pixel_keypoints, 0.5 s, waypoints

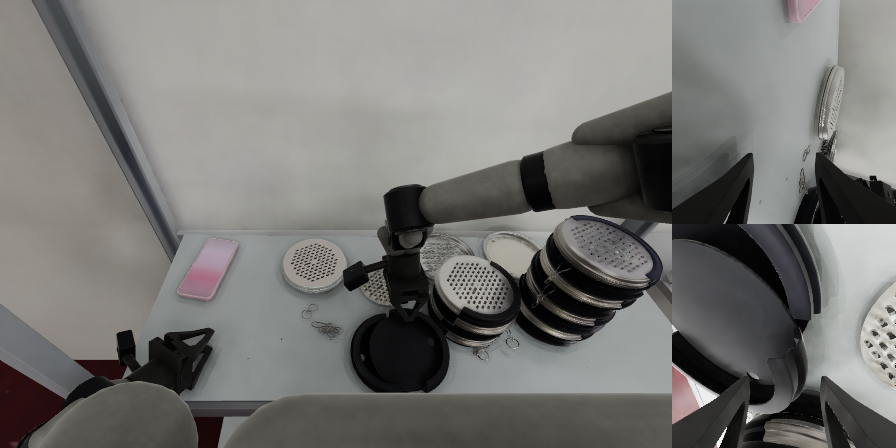R 134 159 632, 14 87 48, -3 -48 88, 44. L -236 215 603, 43 -26 86, 22 -90 -38, 39. Base. Camera 618, 2 -71 -71

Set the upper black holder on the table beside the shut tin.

R567552509570633539568623478 L310743501372655498370695502 B500500500
